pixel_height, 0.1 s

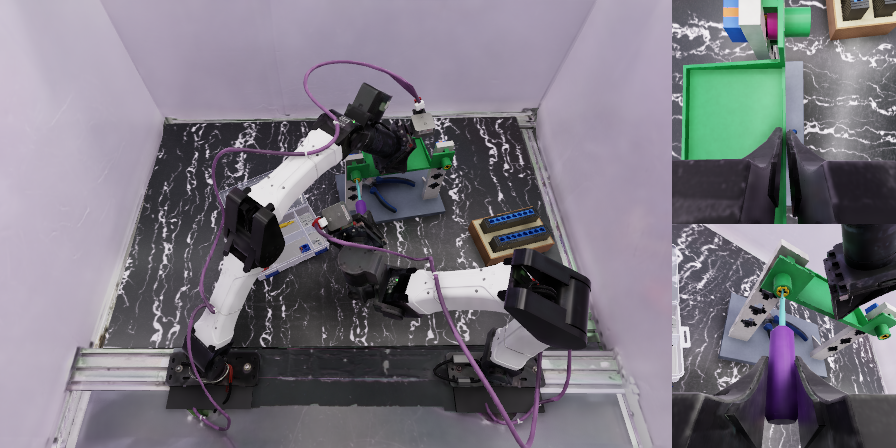R 38 742 460, -7 7 100, 84 -53 10, 22. L 140 747 598, 78 61 15, 16 3 -99, 3. Camera 939, -2 86 51, 100 2 0

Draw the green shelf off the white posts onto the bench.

R362215199505496449478 L405166194501500499497
